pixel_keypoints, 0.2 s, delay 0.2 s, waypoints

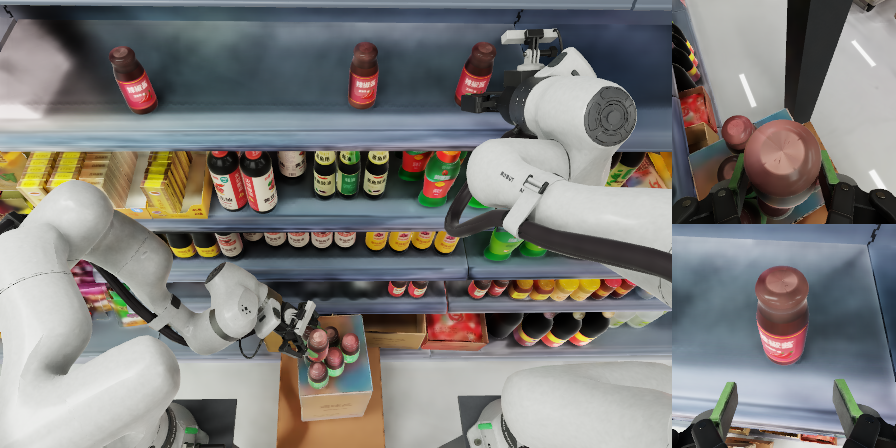R 290 -238 876, -11 -32 94, 99 -11 8, 80. L -48 314 1227, 68 59 43, -35 78 -51, 57. Camera 1025, 2 -52 -85

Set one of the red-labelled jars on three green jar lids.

R684320500627317500679310501 L451648495481698497489666490
